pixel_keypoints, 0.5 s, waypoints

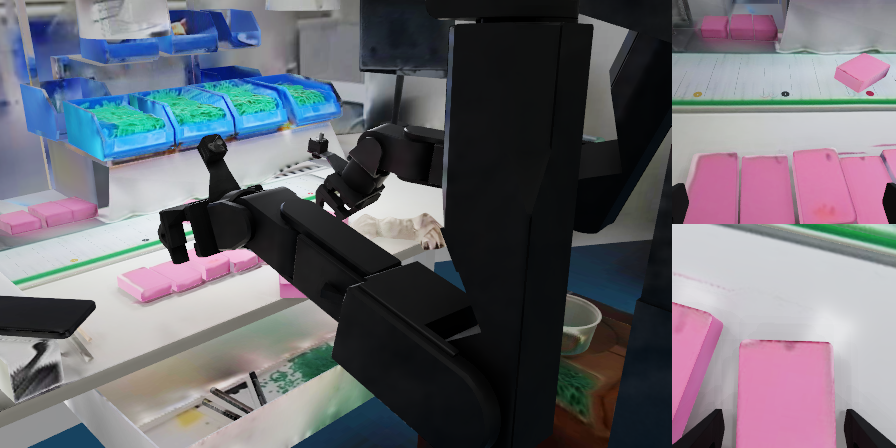R -8 -9 1127, -46 67 58, 54 -31 79, 62. L -182 1 877, -61 6 79, 75 -26 61, 99. Camera 405, 1 -93 -37

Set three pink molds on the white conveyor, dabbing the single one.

R529417499491495521498490478 L409496500
